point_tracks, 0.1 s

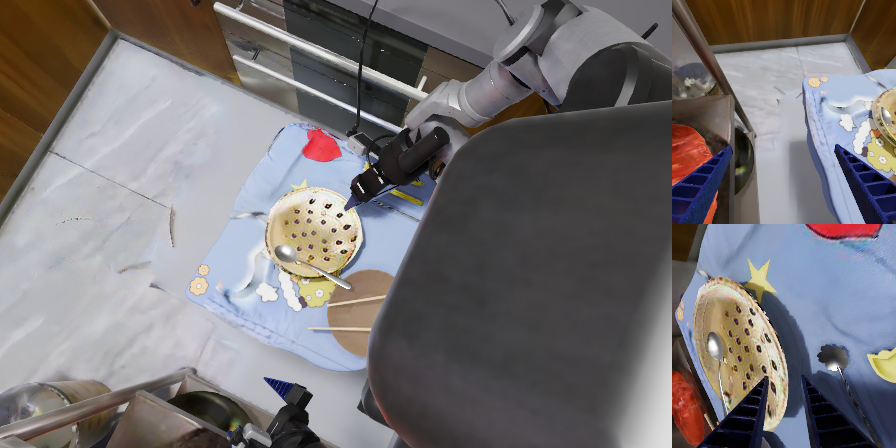R 35 -42 1077, -56 37 74, 67 -33 67, 33. L -147 313 845, -66 -33 67, 55 -82 14, 103. Camera 1093, 0 -18 -98
0: (387.0, 180.4, 0.988)
1: (344.0, 208.3, 1.059)
2: (359.8, 200.9, 1.095)
10: (292.4, 452.7, 0.764)
11: (270.7, 376.3, 0.853)
12: (228.8, 439.4, 0.836)

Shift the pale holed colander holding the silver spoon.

0: (384.4, 180.9, 0.996)
1: (342.0, 210.5, 1.064)
2: (358.0, 203.9, 1.101)
